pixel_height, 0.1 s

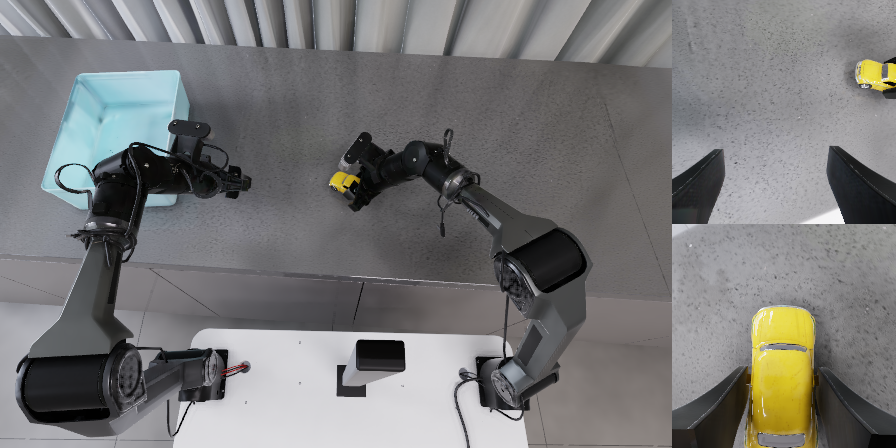R 44 718 420, -50 83 24, 52 6 85, 46. L -203 600 366, 34 83 45, 93 -22 -29, 68. Camera 751, 0 91 42, 100 0 0

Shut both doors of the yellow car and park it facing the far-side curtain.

R354176044507514500495 L206169168505474506501
